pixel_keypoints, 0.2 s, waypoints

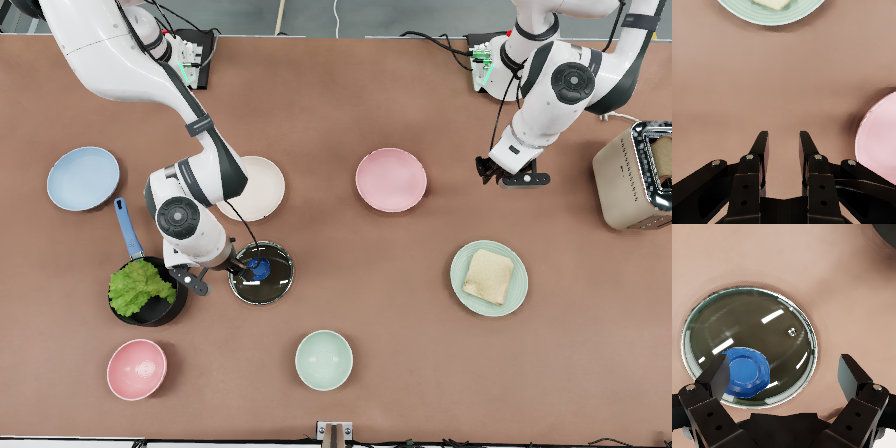R -254 104 983, 0 33 94, -84 -52 18, 87. L 378 -110 970, 0 33 94, -100 0 -1, 28. Camera 1055, 0 -33 -94

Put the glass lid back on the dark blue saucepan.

R401544508432581507395544508 L676395500646432500664432500
